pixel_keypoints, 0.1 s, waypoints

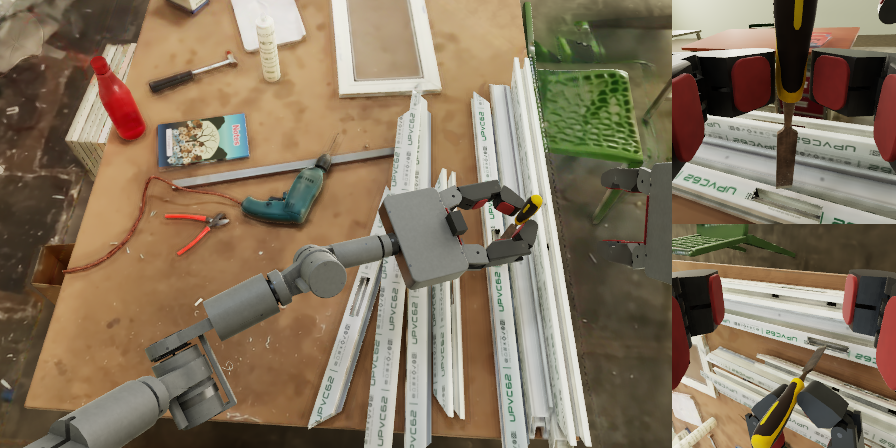R 514 -18 1066, 3 -7 100, -3 100 7, 106. L 376 -20 1136, 94 -19 28, 28 90 -33, 3. Camera 1205, -1 -48 -88

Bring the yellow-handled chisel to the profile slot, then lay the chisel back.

R805492501775436501771537501 L635503503689491503686480501
